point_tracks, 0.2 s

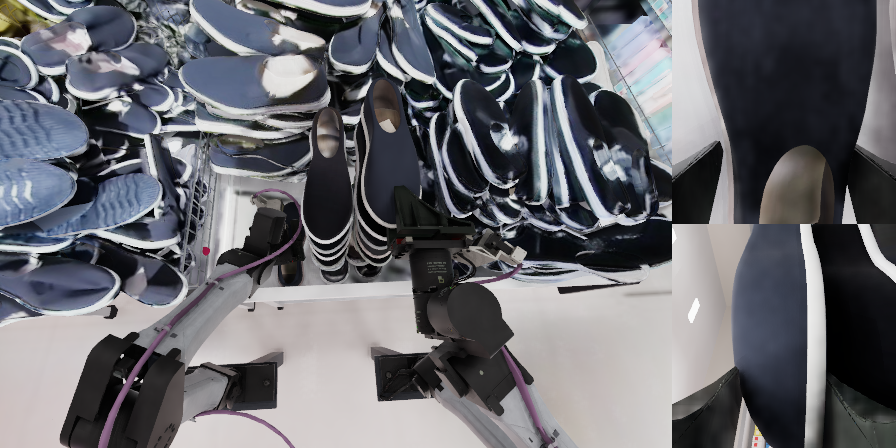R 97 -41 429, -2 -95 33, -5 33 94, 42. L -129 67 749, 12 -20 97, 98 -13 -14, 71. Camera 764, 3 -35 -94
0: (407.2, 276.0, 0.390)
1: (405.0, 188.2, 0.399)
2: (394.4, 205.3, 0.458)
10: (272.9, 264.5, 0.632)
11: (304.3, 247.1, 0.743)
12: (271.7, 251.1, 0.756)

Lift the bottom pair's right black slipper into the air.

0: (407.1, 276.0, 0.390)
1: (403.9, 189.9, 0.404)
2: (395.1, 203.9, 0.453)
10: (273.1, 267.9, 0.636)
11: (304.5, 252.0, 0.746)
12: (272.8, 255.3, 0.759)
